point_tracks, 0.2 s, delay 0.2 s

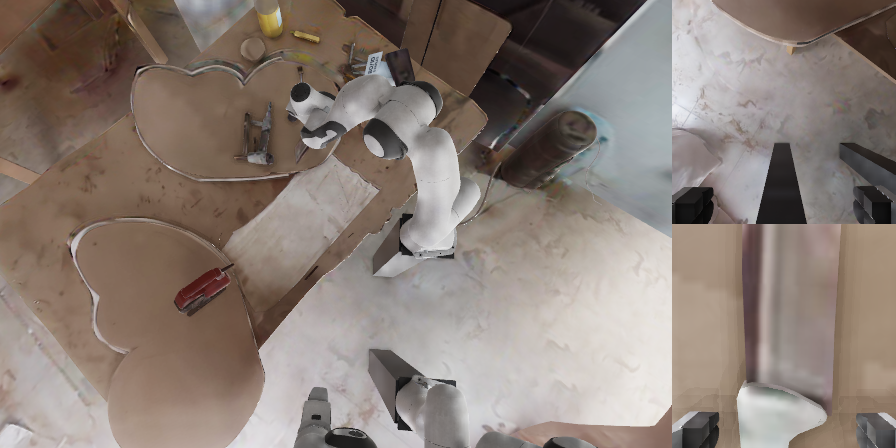R -86 -404 1349, 10 8 99, -87 -48 13, 76. L -47 533 879, 1 24 97, 7 -97 24, 78. Camera 1289, 0 -25 -97
0: (309.6, 112.9, 1.230)
1: (325.1, 130.3, 1.343)
2: (304.9, 119.9, 1.356)
10: (314.8, 442.3, 0.763)
11: (319.6, 404.0, 0.891)
12: (316.7, 445.1, 0.867)

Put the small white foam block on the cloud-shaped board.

0: (312.9, 107.0, 1.188)
1: (328.8, 125.6, 1.301)
2: (307.9, 115.0, 1.314)
